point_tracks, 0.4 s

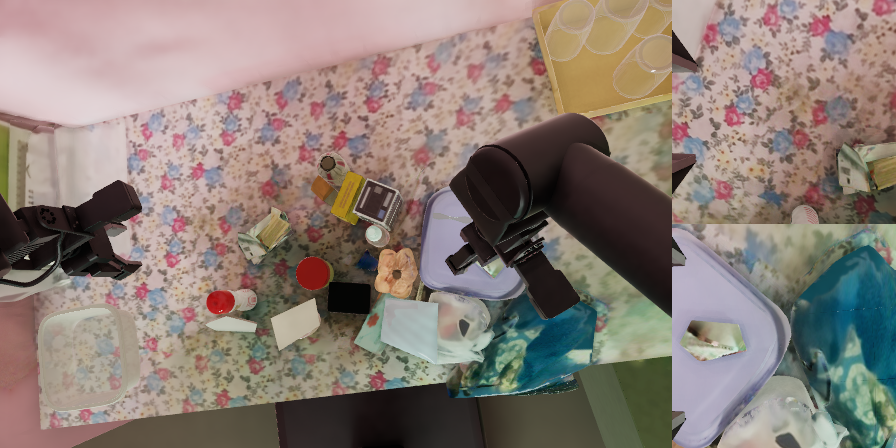R 237 38 758, 20 25 95, -85 52 4, 98. L -349 41 811, 22 12 97, 46 86 -21, 61. Camera 870, -22 -11 -97
0: (498.0, 230.1, 0.644)
1: (522.2, 228.7, 0.756)
2: (456.3, 268.6, 0.760)
10: (71.1, 242.7, 0.695)
11: (134.1, 270.5, 0.802)
12: (116.1, 227.6, 0.820)

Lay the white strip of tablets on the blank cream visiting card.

0: (496.9, 234.1, 0.662)
1: (507.2, 240.2, 0.774)
2: (469.1, 262.5, 0.777)
10: (71.0, 242.9, 0.695)
11: (134.1, 270.9, 0.802)
12: (115.9, 227.6, 0.820)
